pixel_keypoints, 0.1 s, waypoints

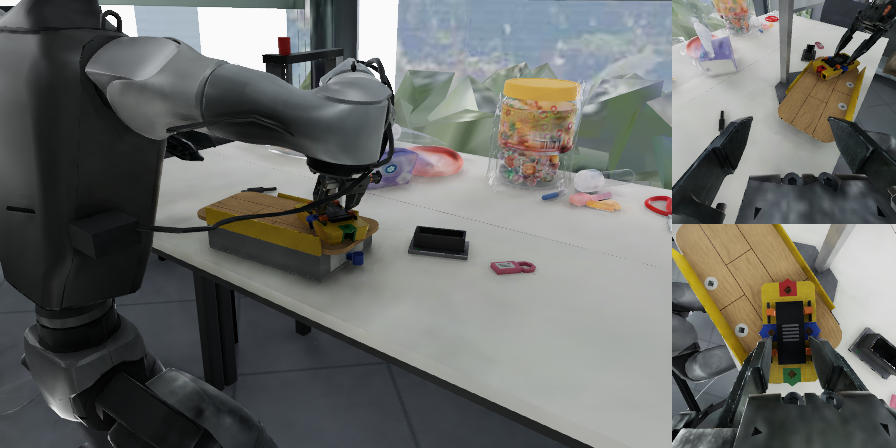R -3 -24 763, -23 60 77, 90 -16 39, 39. L -215 -121 889, 88 45 17, -2 38 -92, 83. Camera 359, 0 -92 -38

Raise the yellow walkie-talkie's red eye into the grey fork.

R520376500480470503515460502 L300336501360402497376378503
